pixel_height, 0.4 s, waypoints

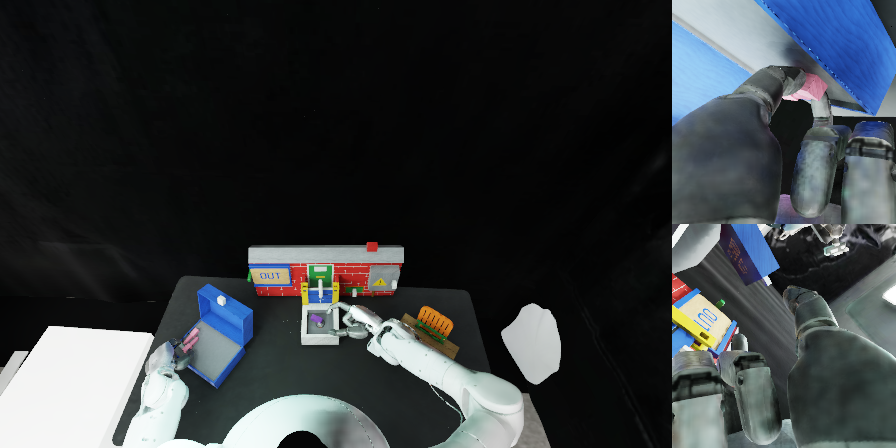R 14 1013 512, -93 36 -7, 9 3 -100, 52, tips -58 -60 201, -55 -123 201, -26 -72 102, -8 -80 92, 10 -88 83. L -471 1129 469, 22 80 55, -90 -5 44, 13, tips -41 86 189, -42 108 190, -23 77 100, -6 82 91, 13 89 80. Camera 1183, 2 73 68, 100 -3 0

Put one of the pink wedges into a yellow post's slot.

R331323170500500500502t500499500i500501500 L193347102507498481487r500500500
